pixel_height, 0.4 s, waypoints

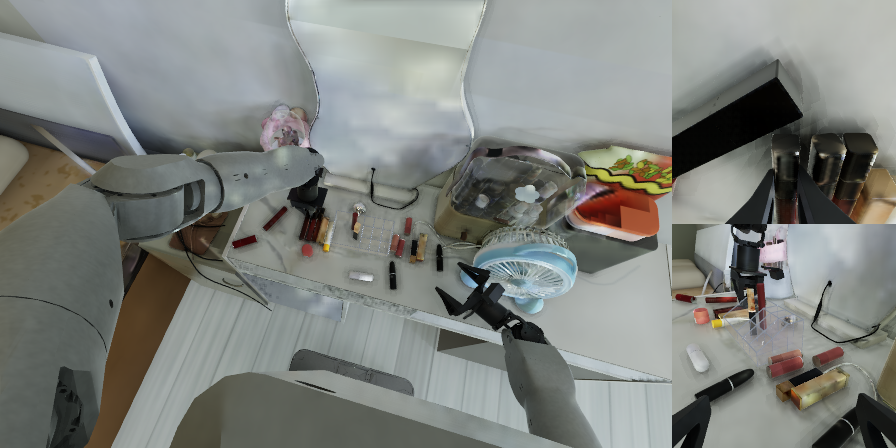R 298 836 216, -71 6 70, 70 0 71, 89. L -81 912 441, -4 98 -17, 97 0 -23, 14. Base. Head 15 66. Camera 931, 0 92 40, 100 0 0

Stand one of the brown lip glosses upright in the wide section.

R451278095500500500501 L308211064509500497494 B500500500
